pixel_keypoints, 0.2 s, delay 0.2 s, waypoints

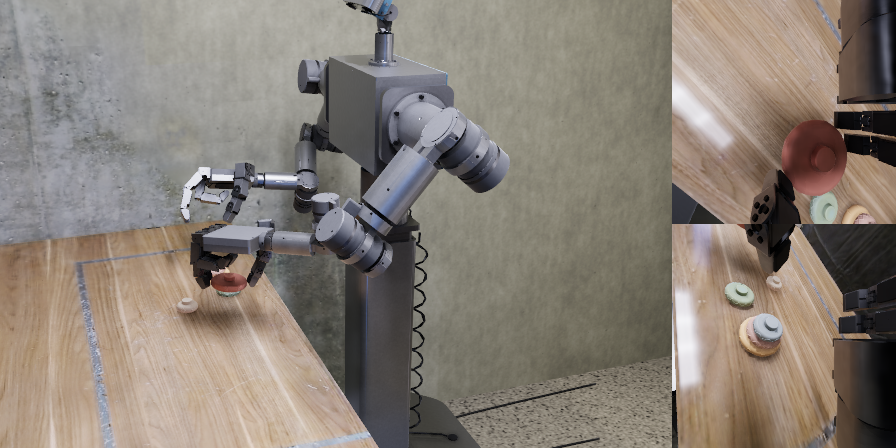R -329 -21 2137, -8 96 -28, 85 -9 -52, 87, tips -105 -31 155, -156 -124 152, -132 -143 152, -51 -80 42, -35 -101 41. L -244 132 1874, -2 94 35, -95 9 -30, 75, tips -106 39 152, -146 129 144, -115 140 147, -47 84 40, -29 104 40. Base. Head 0 60. Camera 878, 0 -94 -34

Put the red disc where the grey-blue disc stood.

R385425500365490499394486501r500500499l500500500 L387550455369626456408619455t500499500i500500500m500500500r500500500l500500500 B500500500 E500497
